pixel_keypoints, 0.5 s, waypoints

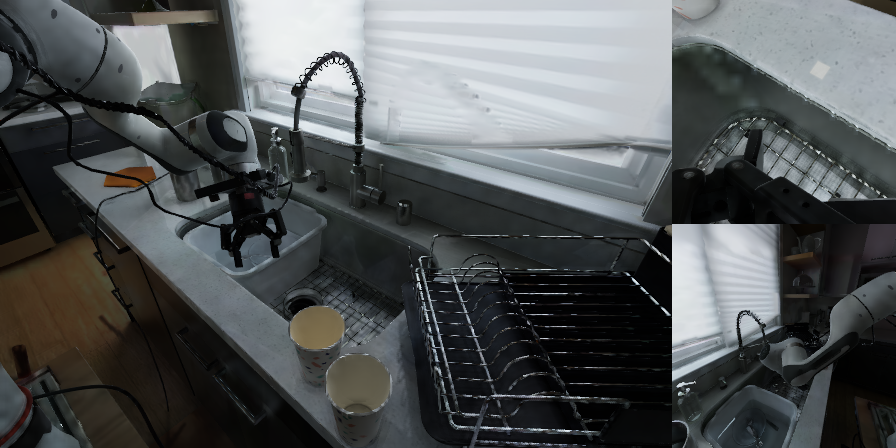R -170 85 760, 22 96 -17, -93 26 26, 88. Camera 537, -3 -85 -53

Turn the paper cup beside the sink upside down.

R441540463478597410427622352
